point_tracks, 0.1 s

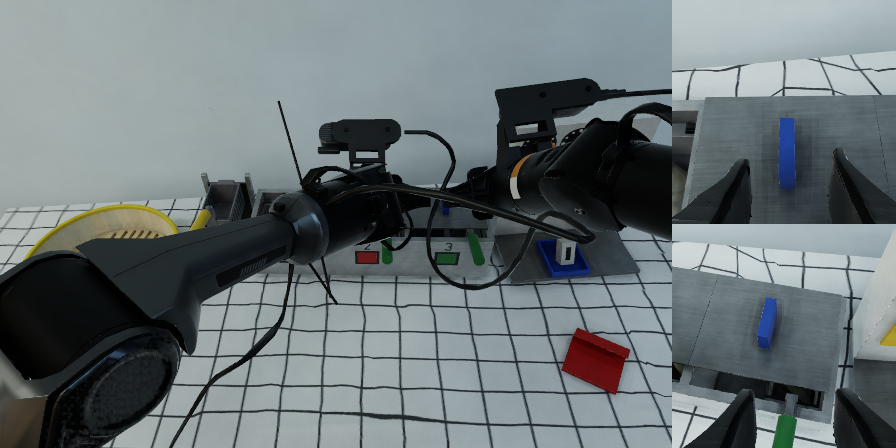R 178 -37 576, -6 0 100, 99 -14 6, 33. L 45 -39 655, 8 -10 99, 100 1 -8, 32. Camera 564, -5 -71 -70
0: (535.4, 183.8, 0.457)
1: (465.9, 195.3, 0.575)
2: (509.4, 189.1, 0.578)
10: (368.0, 198.6, 0.536)
11: (388.9, 194.6, 0.653)
12: (350.0, 194.4, 0.657)

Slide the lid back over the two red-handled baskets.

0: (535.1, 183.7, 0.457)
1: (466.0, 195.3, 0.575)
2: (509.2, 189.1, 0.578)
10: (349.9, 203.8, 0.568)
11: (372.8, 199.7, 0.685)
12: (335.3, 199.6, 0.689)
